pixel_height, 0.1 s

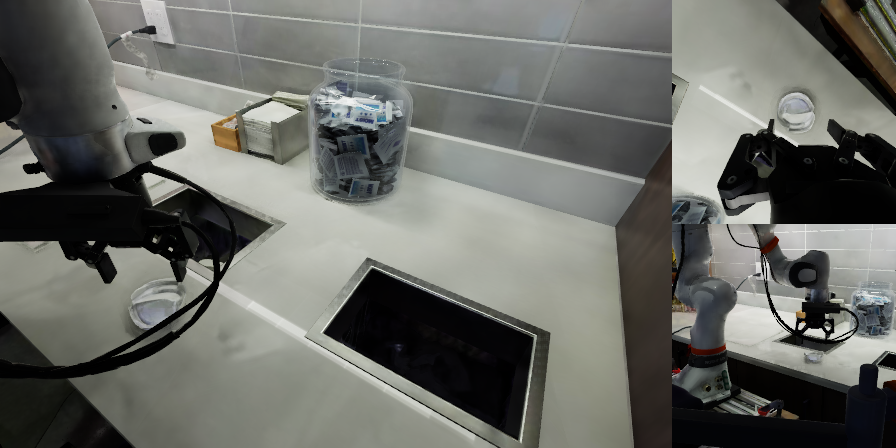R -249 334 309, -2 100 0, -100 -2 -6, 87. Camera 399, 1 61 79, 100 -2 0

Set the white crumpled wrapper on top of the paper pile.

R158293032500492498501
